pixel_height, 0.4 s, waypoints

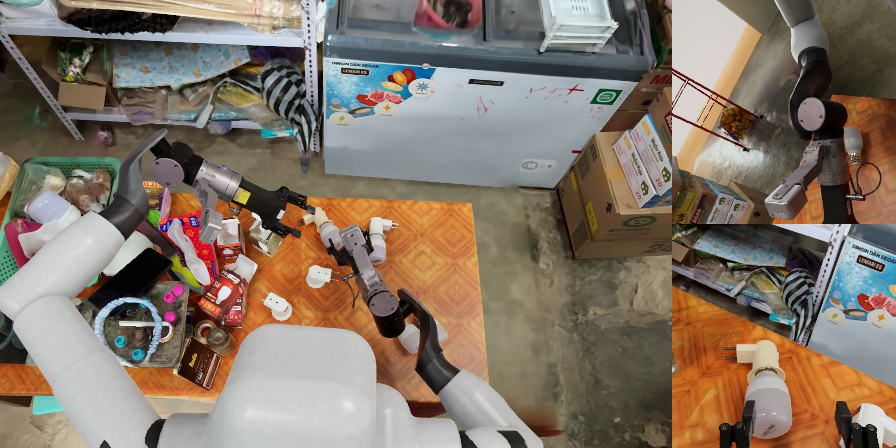R 28 1147 513, -31 42 85, 91 -13 39, 65. L -65 925 452, 87 41 -26, -49 75 -46, 54. Camera 1240, 0 90 43, 100 0 0

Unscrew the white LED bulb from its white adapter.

R377265076490552513501 L301220315500500500500
